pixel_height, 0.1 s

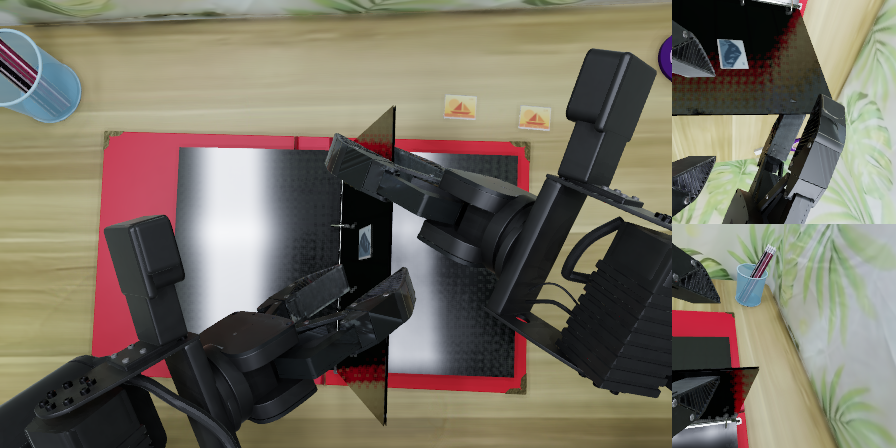R 9 478 86, -62 64 46, 71 71 -2, 67. L 11 470 -21, 65 63 41, 70 -71 -2, 73. Camera 720, -4 100 6, 100 4 0

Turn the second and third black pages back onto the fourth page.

R388158236500500499499 L336275261501499501499
